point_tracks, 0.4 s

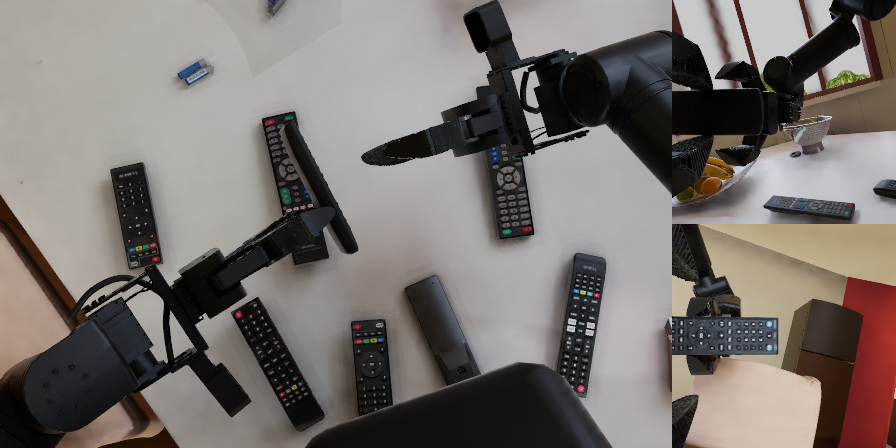R 25 -64 972, -93 31 -20, -21 0 98, 94. L -13 -15 962, 82 -54 18, -21 0 98, 42. Camera 1224, 0 -17 -99
0: (458.9, 131.6, 0.996)
1: (371.9, 160.6, 0.916)
2: (347.0, 167.6, 1.028)
10: (228.5, 271.5, 0.940)
11: (317.7, 210.5, 0.993)
12: (329.4, 209.5, 0.932)

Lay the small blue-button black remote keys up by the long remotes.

0: (429.1, 144.8, 0.989)
1: (334.5, 170.7, 0.923)
2: (318.7, 176.3, 1.005)
10: (228.5, 271.6, 0.940)
11: (321.5, 210.2, 0.972)
12: (325.2, 209.8, 0.952)
